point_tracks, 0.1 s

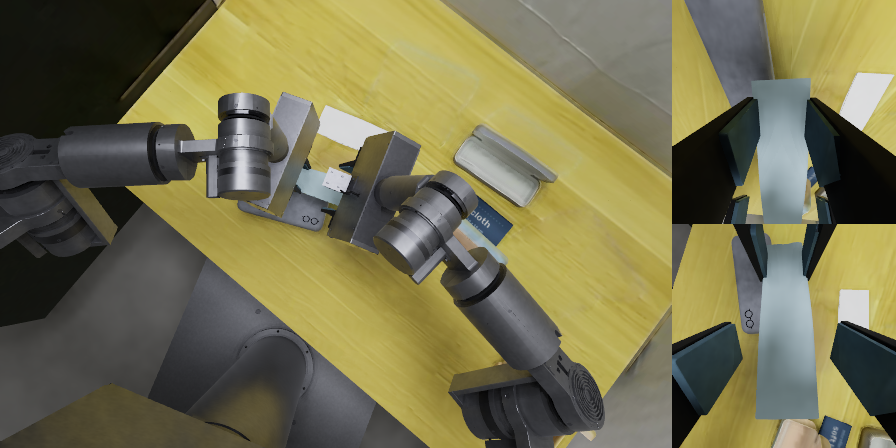R 8 -51 693, -37 -8 92, 38 -92 7, 66. L -64 -78 719, 10 12 99, 37 -92 8, 33. Camera 812, 0 -8 -100
0: (376.2, 192.6, 0.583)
1: (330.8, 216.8, 0.690)
2: (351.4, 166.1, 0.696)
10: (280.0, 155.6, 0.601)
11: (302.5, 161.2, 0.721)
12: (290.1, 190.9, 0.717)

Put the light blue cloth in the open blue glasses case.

0: (376.4, 192.6, 0.583)
1: (331.7, 214.6, 0.691)
2: (350.5, 168.3, 0.696)
10: (280.0, 155.6, 0.601)
11: (301.9, 162.5, 0.721)
12: (290.7, 189.5, 0.717)
